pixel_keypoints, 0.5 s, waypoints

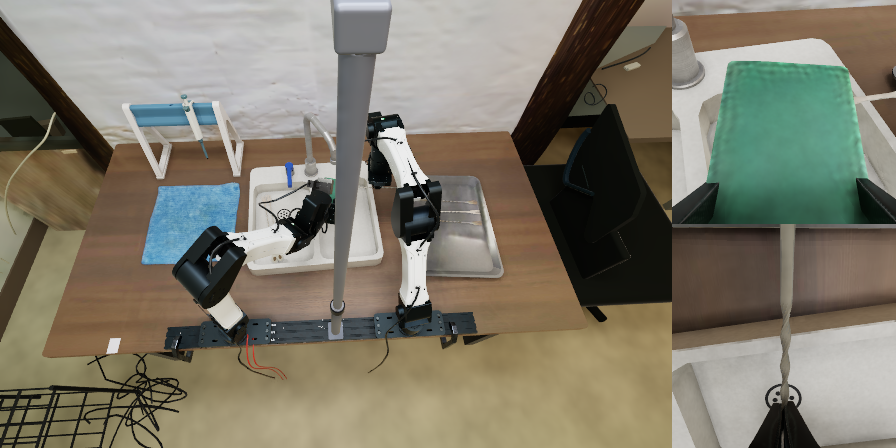R 131 -120 1020, 5 49 87, -6 87 -49, 4. L -21 -76 1004, 29 -49 82, 96 17 -24, 57. Camera 999, 1 -48 -88

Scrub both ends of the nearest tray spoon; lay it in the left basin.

R541404496537438494538445499 L472495512492470515482467506
